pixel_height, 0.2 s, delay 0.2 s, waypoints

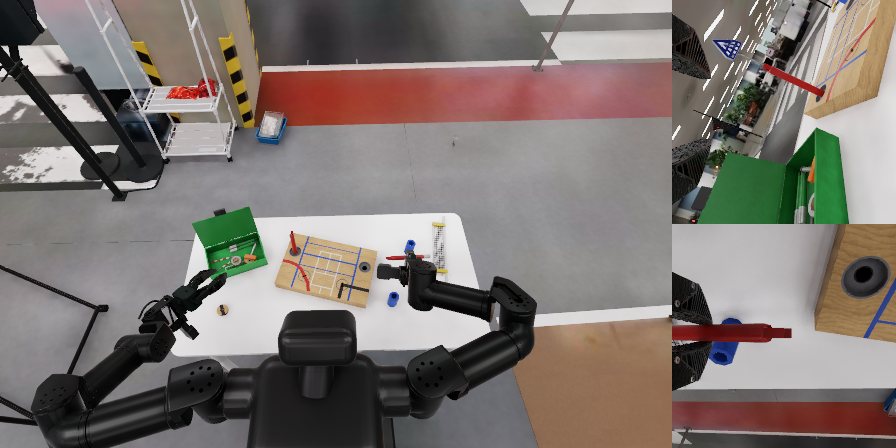R 273 1208 629, 8 73 68, 4 -69 73, 16. L -406 1101 525, 54 25 81, -81 41 42, 57. Camera 1327, 0 84 55, 100 1 0

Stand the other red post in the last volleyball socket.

R397256133513522524484 L220271226499500500501
